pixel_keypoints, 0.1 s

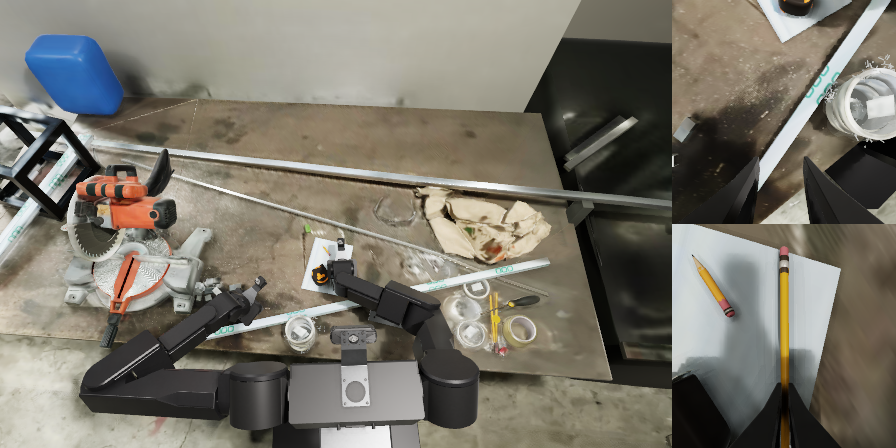R 21 163 1490, 0 10 100, 100 -4 0, 5. L -248 258 1268, 30 20 93, 73 58 -36, 33. Camera 1385, -1 -52 -86

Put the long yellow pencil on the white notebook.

R504569500501568500505568500 L401623500428633499415613501
